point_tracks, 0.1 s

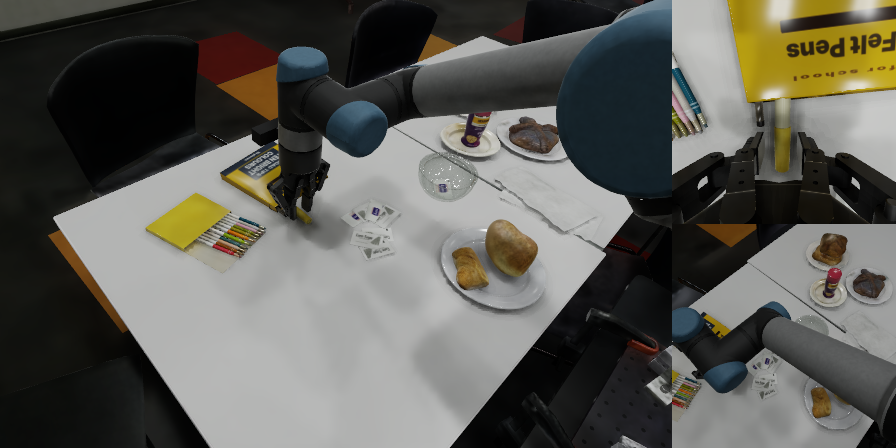R -72 -34 848, -8 71 70, 72 -45 53, 30. Camera 608, 7 -70 -71
0: (300.1, 156.5, 0.763)
1: (289.1, 212.4, 0.835)
2: (308.7, 201.3, 0.861)

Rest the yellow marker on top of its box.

0: (300.7, 157.8, 0.765)
1: (295.0, 210.7, 0.843)
2: (304.8, 205.0, 0.857)
